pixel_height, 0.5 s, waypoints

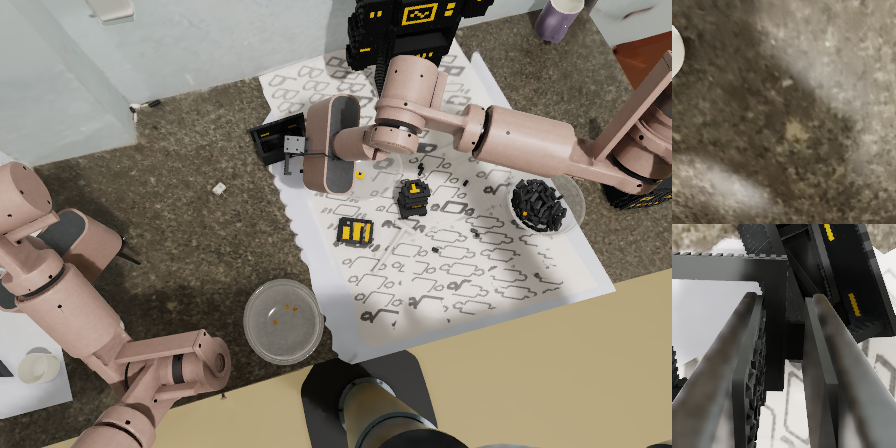R -69 708 369, -43 81 39, 8 -40 91, 11. L -385 711 118, 2 100 0, 56 -1 83, 82. Camera 833, 0 96 30, 100 0 0

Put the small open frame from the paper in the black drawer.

R276106138527504511489 L114281122500500500500
